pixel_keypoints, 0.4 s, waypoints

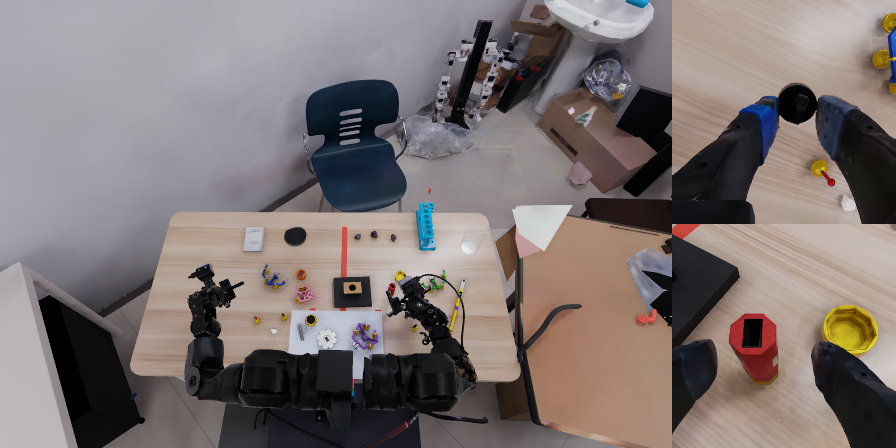R 189 209 1276, -46 -35 81, 84 -47 28, 47. L -343 208 1213, 1 4 100, 91 -42 1, 20. Camera 1249, -2 -53 -85

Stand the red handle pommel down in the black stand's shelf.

R580624502553597506559593496 L378608500393598500388602500
